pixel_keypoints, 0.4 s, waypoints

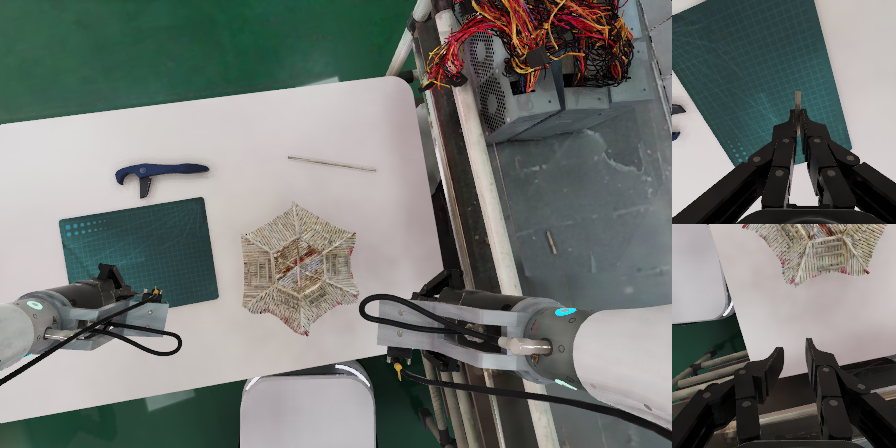R 110 120 560, -27 11 96, 7 -99 13, 19. L -355 119 687, -11 4 99, -17 98 -6, 3. Camera 865, 7 -7 -100

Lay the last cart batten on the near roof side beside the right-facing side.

R755602496674597500689558500 L332645435355644444358627447
